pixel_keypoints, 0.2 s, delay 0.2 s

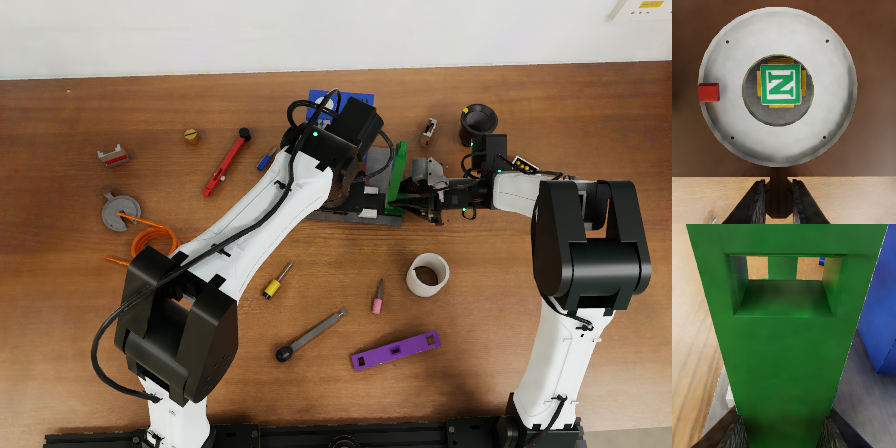R 111 -53 820, -95 1 30, 9 -93 35, 30. L -7 -40 741, 2 14 99, 100 9 -3, 16. Camera 787, 1 -37 -93

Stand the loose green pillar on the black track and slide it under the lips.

R617458510553469514553455501 L494441500501466500491465500
